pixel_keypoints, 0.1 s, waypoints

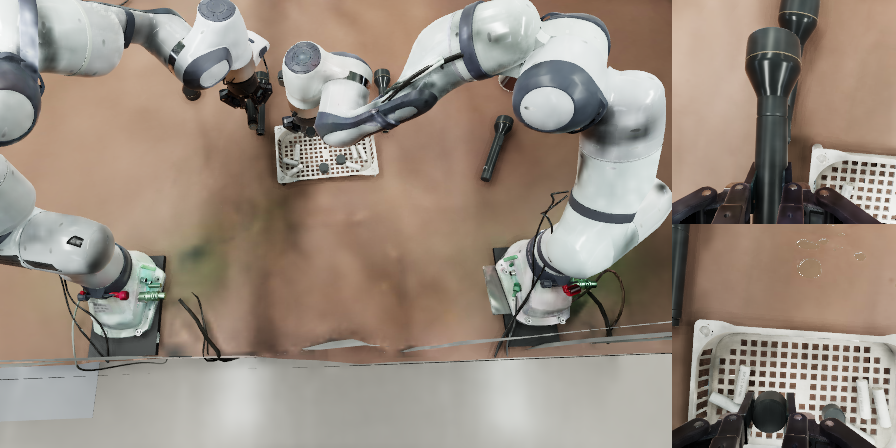R -68 -247 1135, -2 18 98, 99 -15 4, 28. L -226 -310 1140, 0 28 96, 98 -17 5, 21. Camera 1112, -1 -31 -95

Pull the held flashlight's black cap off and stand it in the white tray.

R482340517480373514487373513 L406299500419331502412332503
